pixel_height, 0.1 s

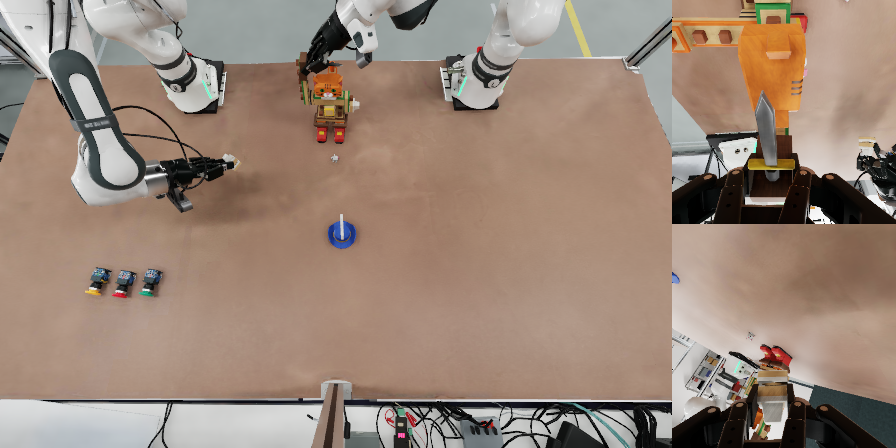R -340 781 469, 73 48 49, -68 42 60, 31. L -98 652 703, -67 74 0, -4 -3 -100, 39. Camera 928, -2 94 33, 100 2 0

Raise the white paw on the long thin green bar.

R233153162490491483469 L307066274500500499462
